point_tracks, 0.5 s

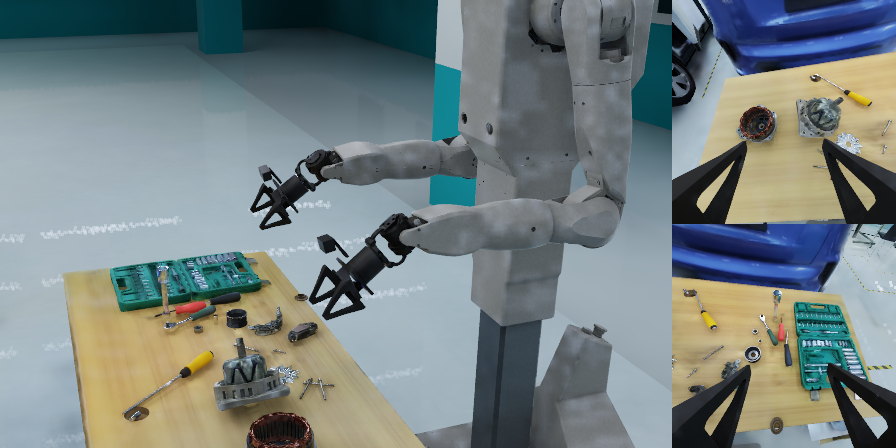R -198 -18 2008, -78 63 4, -33 -46 82, 89. L -28 160 1509, -74 67 -8, -29 -21 94, 89. Base. Camera 926, 0 -94 -34
0: (295.4, 187.8, 2.003)
1: (264.8, 226.7, 1.963)
2: (254.3, 207.6, 2.053)
10: (366.9, 264.5, 1.518)
11: (314.3, 297.7, 1.560)
12: (329.4, 315.0, 1.457)
base: (0.000, 0.000, 0.000)

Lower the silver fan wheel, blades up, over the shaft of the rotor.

0: (295.3, 187.8, 2.003)
1: (264.8, 226.7, 1.963)
2: (254.3, 207.6, 2.053)
10: (366.9, 264.7, 1.518)
11: (314.3, 297.8, 1.560)
12: (329.4, 315.1, 1.458)
base: (0.020, 0.014, 0.000)
